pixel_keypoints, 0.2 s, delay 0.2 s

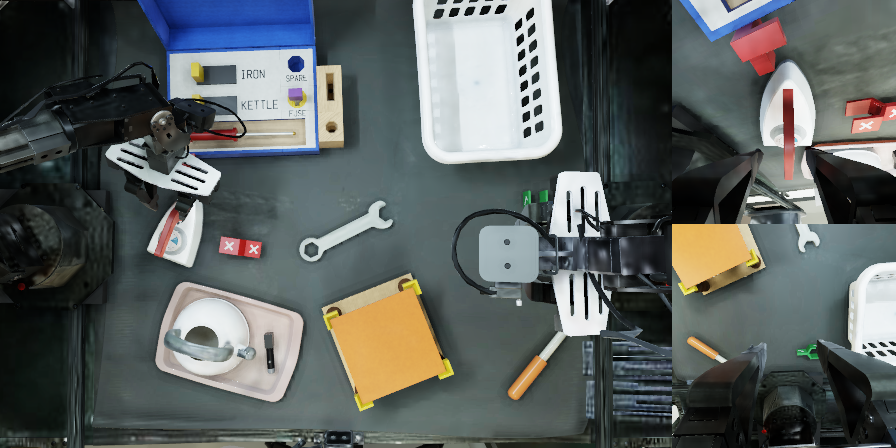R 209 30 576, -23 3 97, -1 -100 3, 44. L -253 -20 780, -16 50 85, 93 35 -3, 36. Camera 857, -1 -4 -100

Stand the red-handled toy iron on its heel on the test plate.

R764543500686586500685494500 L326421524354500521318479521
